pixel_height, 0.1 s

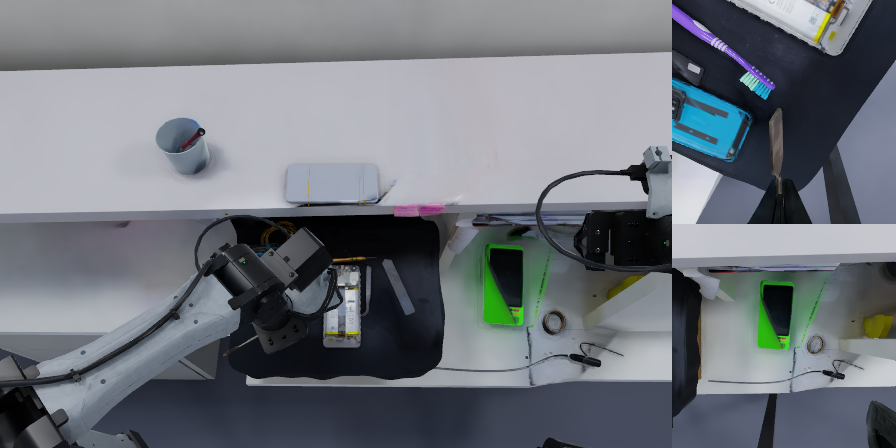R 349 549 259, -1 89 45, 100 2 -2, 98. L -104 733 211, 1 99 11, 45 10 -89, 2. Camera 1014, -2 89 46, 100 2 0

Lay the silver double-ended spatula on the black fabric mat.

L302339242490529515498
